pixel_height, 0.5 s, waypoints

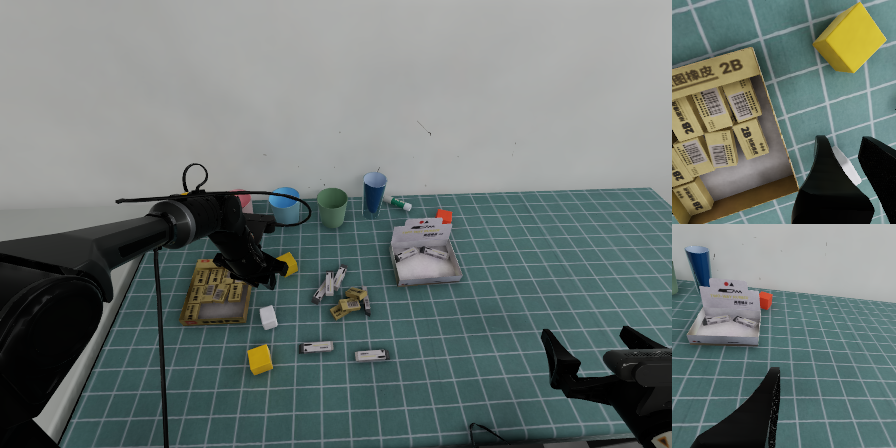R 363 426 164, 7 35 93, 99 -15 -2, 100. L -143 537 320, 18 98 5, 96 -16 -25, 29. Camera 603, 1 75 66, 100 -1 0

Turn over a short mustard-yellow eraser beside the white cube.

R589338178500500500500 L351278067488550473499
